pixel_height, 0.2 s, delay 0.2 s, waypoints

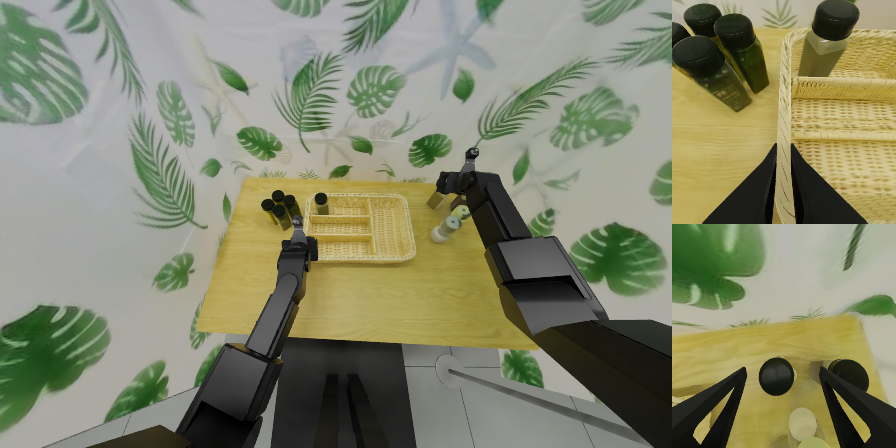R 409 515 456, 12 76 64, 98 -1 -18, 84. L -107 571 264, -1 70 71, 100 0 2, 14. Base. Camera 642, 0 87 50, 100 0 0

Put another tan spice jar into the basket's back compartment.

R451187115500499500499 L305240071501499499492 B500500500
